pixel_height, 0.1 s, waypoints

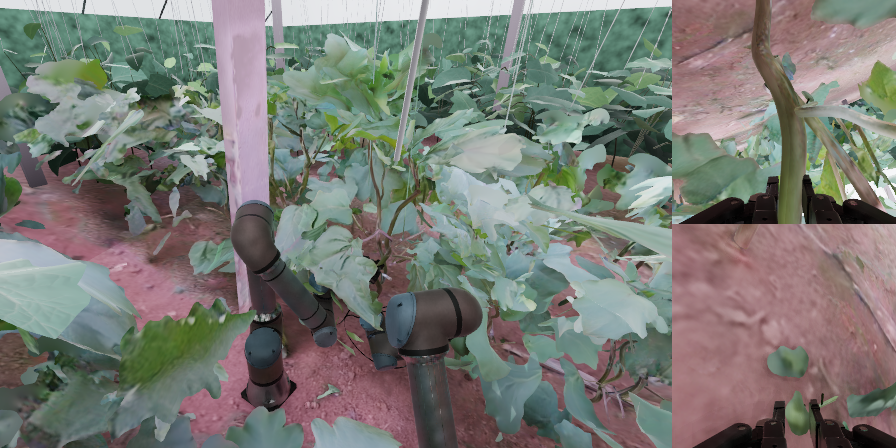R 246 1048 1031, 42 78 47, 85 -51 8, 22. L 170 758 1140, 76 17 63, -53 -40 75, 21. Camera 1079, 0 45 89, 100 0 0

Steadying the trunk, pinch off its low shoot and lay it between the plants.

R397339031501500500507 L379265320500500500529
